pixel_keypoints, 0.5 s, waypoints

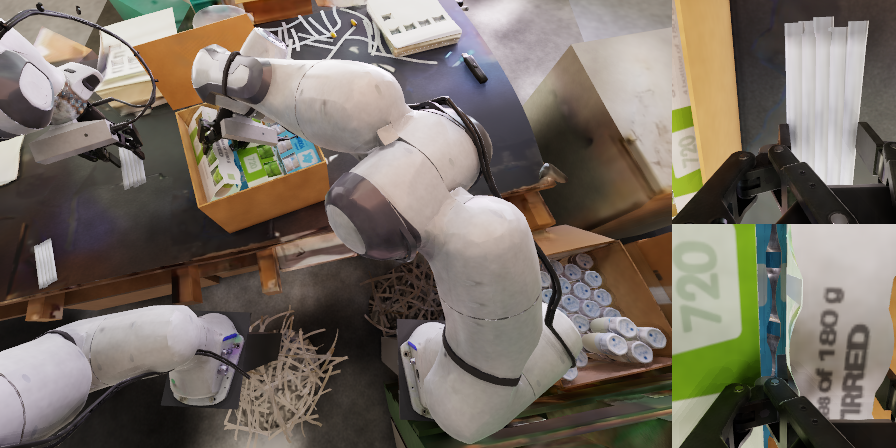R -328 -199 781, -58 51 64, -72 5 -69, 60. L -502 -158 685, 4 35 93, -93 36 -10, 51. Camera 825, -4 -35 -94

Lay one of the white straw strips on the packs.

R401343489399395491366386478 L250354490281410492305398491
